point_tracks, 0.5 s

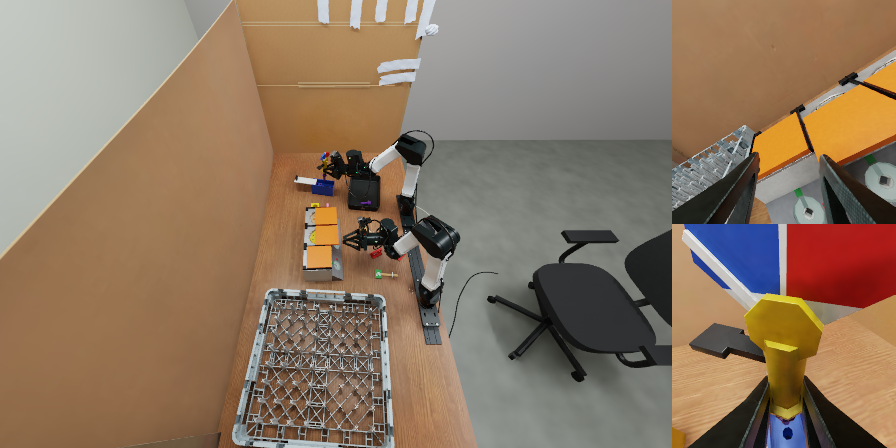R -54 -295 1333, -90 -11 41, 35 -74 58, 23. L 42 67 1072, -100 2 8, 7 -31 95, 47. Camera 1060, 0 -61 -79
0: (346.6, 169.4, 1.283)
1: (324.5, 171.5, 1.320)
2: (327.5, 166.6, 1.345)
10: (373.9, 239.1, 1.063)
11: (346.1, 236.8, 1.103)
12: (345.6, 242.5, 1.040)

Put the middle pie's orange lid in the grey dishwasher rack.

0: (346.6, 169.4, 1.283)
1: (325.3, 170.1, 1.327)
2: (326.7, 167.9, 1.339)
10: (376.1, 232.1, 1.113)
11: (349.5, 232.7, 1.156)
12: (349.1, 232.1, 1.088)
